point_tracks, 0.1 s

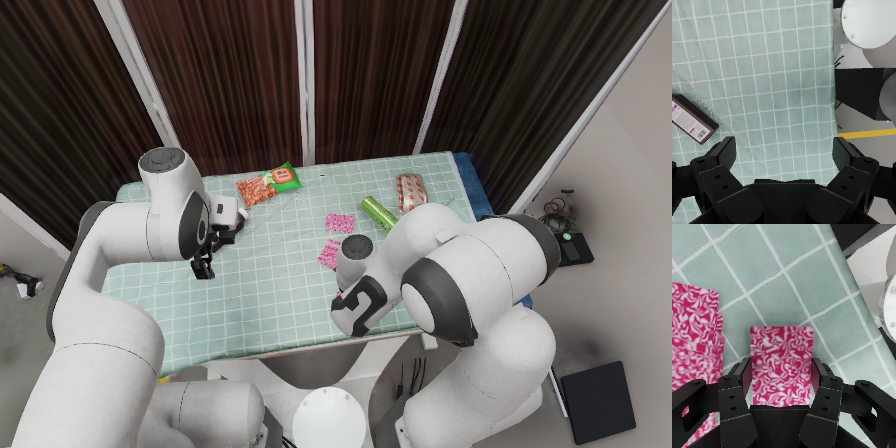R 43 216 1170, -1 51 86, -37 80 -48, 51. L -277 74 919, -2 54 84, 6 84 -53, 85. Camera 1126, 2 -53 -85
0: (353.0, 283.9, 1.067)
1: (355.5, 289.2, 1.187)
2: (346.7, 311.5, 1.153)
10: (197.5, 228.9, 0.818)
11: (209.3, 278.9, 0.891)
12: (214.0, 237.0, 0.947)

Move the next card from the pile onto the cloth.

0: (352.9, 283.8, 1.067)
1: (354.4, 291.8, 1.183)
2: (347.7, 308.7, 1.158)
